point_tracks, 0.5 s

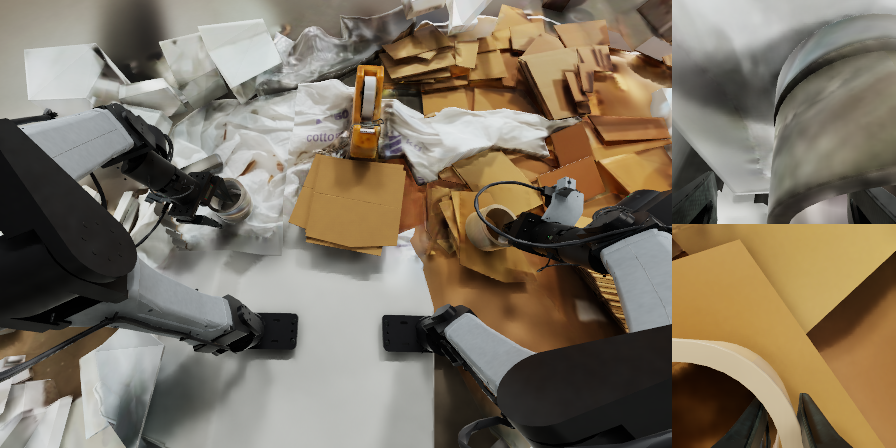R 377 11 506, 4 -15 99, 94 33 1, 17. L -265 -26 546, 33 41 85, 20 -91 36, 63. Camera 561, -1 -32 -95
0: (562.6, 242.2, 0.387)
1: (504.0, 226.5, 0.506)
2: (519.9, 232.1, 0.506)
10: (174.4, 184.1, 0.444)
11: (228.2, 197.1, 0.561)
12: (214.7, 229.3, 0.531)

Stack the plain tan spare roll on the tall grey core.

0: (572.5, 238.8, 0.369)
1: (513.1, 225.3, 0.487)
2: (522.4, 228.5, 0.487)
10: (169.2, 181.2, 0.434)
11: (225.8, 193.8, 0.551)
12: (212.2, 226.9, 0.523)
